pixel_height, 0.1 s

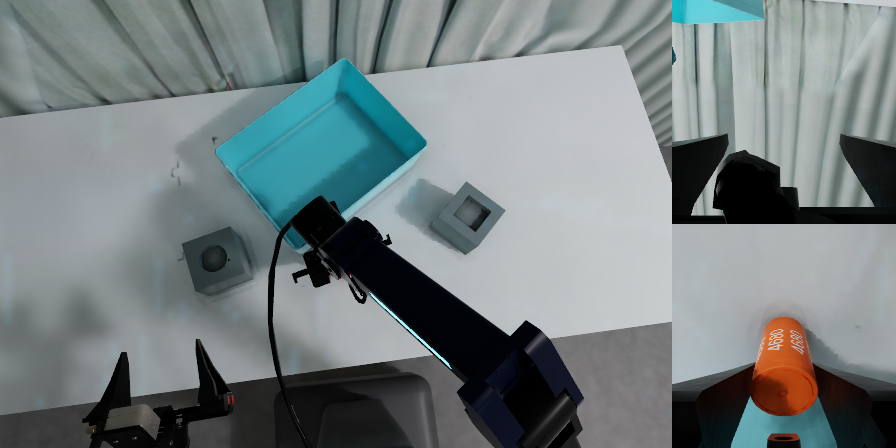R 6 760 136, -5 99 12, -94 0 -34, 46. L -226 567 -20, -16 6 99, -98 6 -16, 96. Camera 827, 0 96 26, 100 0 0

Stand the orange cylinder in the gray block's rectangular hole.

R344257109500508500454
